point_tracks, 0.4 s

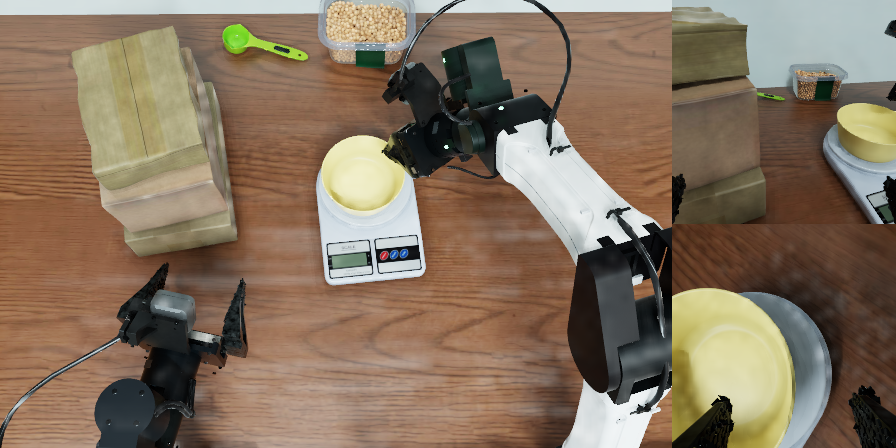R 94 -114 895, -46 -2 89, 75 -55 38, 49. L -159 67 760, 22 -88 42, 98 19 -11, 89. Camera 921, -2 -35 -94
0: (457.6, 133.7, 0.789)
1: (385.7, 155.0, 0.882)
2: (420.8, 130.2, 0.908)
10: (168.6, 380.1, 0.711)
11: (246.1, 290.1, 0.754)
12: (158.4, 271.5, 0.766)

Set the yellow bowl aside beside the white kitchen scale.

0: (441.7, 139.6, 0.825)
1: (374.4, 160.1, 0.918)
2: (408.3, 136.4, 0.945)
